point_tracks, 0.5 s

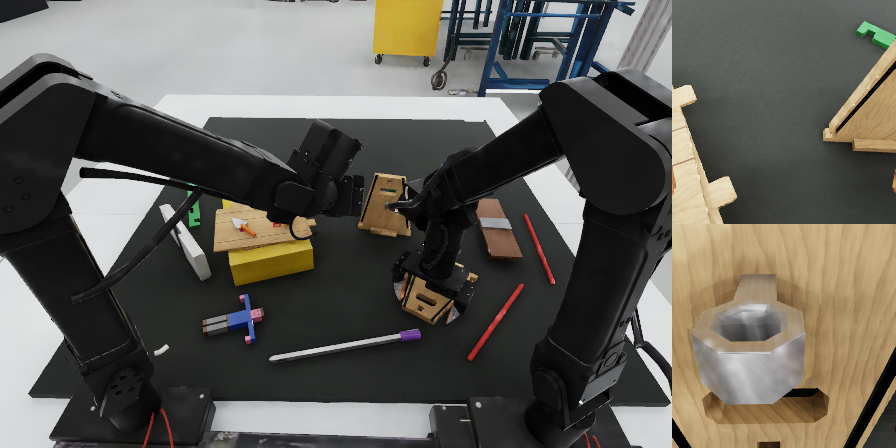R 165 149 671, -6 83 55, 82 35 -44, 90. L -12 -61 680, 16 -13 98, 98 10 -14, 89. Camera 563, 0 -76 -65
0: (439.5, 253.5, 0.605)
1: (398.4, 291.8, 0.695)
2: (454.4, 318.9, 0.646)
10: (316.3, 194.6, 0.562)
11: (358.7, 193.8, 0.672)
12: (301.3, 188.9, 0.688)

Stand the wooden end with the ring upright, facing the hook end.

0: (439.5, 252.5, 0.607)
1: (397.7, 289.6, 0.698)
2: (453.0, 317.2, 0.651)
10: (316.2, 194.5, 0.562)
11: (358.8, 193.8, 0.672)
12: (301.1, 188.8, 0.688)
